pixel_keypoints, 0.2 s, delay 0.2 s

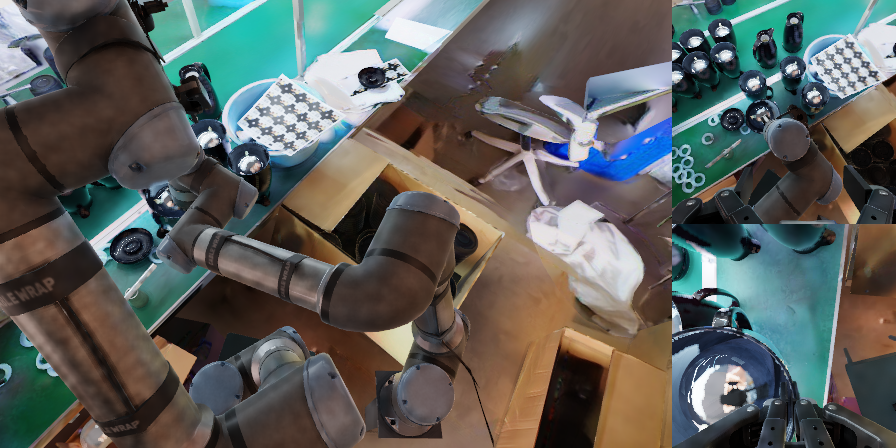R -383 -28 995, -29 34 89, 79 61 2, 6. L -267 -155 592, -18 10 98, 93 -32 20, 88. Camera 1082, 2 -51 -86

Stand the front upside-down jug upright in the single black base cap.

R401459515377474487383480495 L282300656359355591303384639
